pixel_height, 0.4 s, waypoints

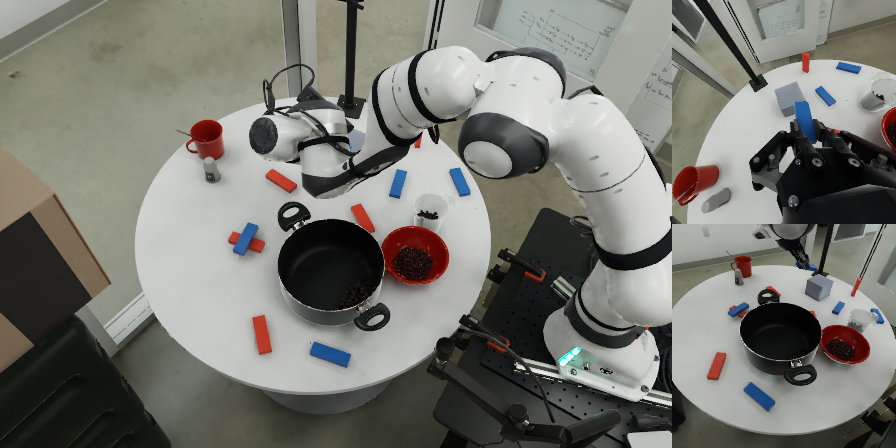R -1 1050 934, 36 75 56, 69 19 -70, 29. Camera 1243, 1 82 57, 100 -1 0

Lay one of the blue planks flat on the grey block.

R345131186512473467471
